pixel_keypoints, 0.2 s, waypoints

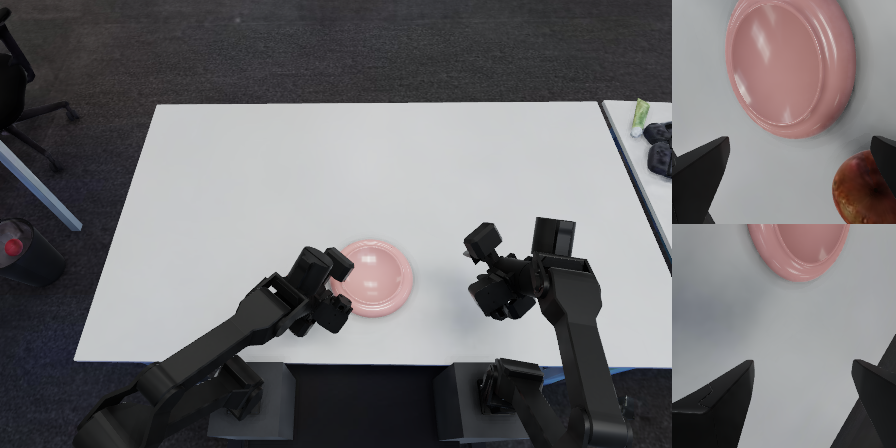R 279 83 800, -33 -6 94, -54 -81 -24, 57. L -11 132 847, 40 -3 92, -54 80 26, 85. Camera 923, -2 -49 -87

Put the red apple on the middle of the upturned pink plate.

R687578494650586496632537494 L467609498482618497507565499
